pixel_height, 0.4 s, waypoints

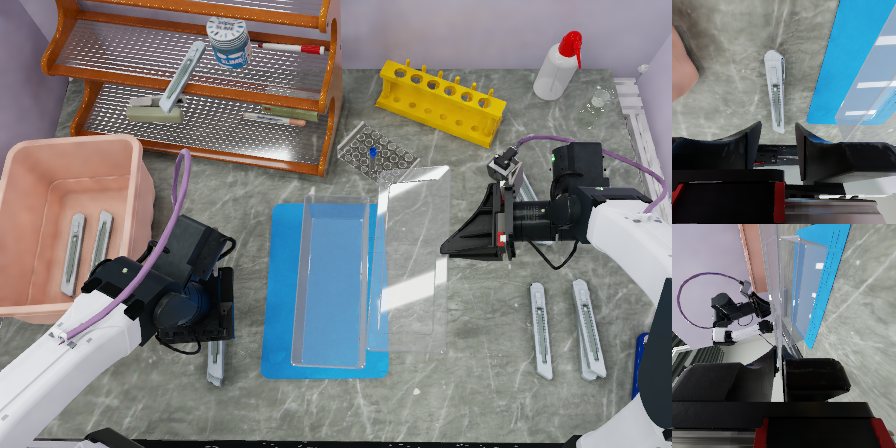R 144 707 294, -94 32 13, 32 95 1, 7. L -210 773 185, 2 97 24, 100 -3 4, 54. Camera 845, -3 91 42, 100 3 0

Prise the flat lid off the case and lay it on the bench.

R477278076492492476493 L210324066512495504501
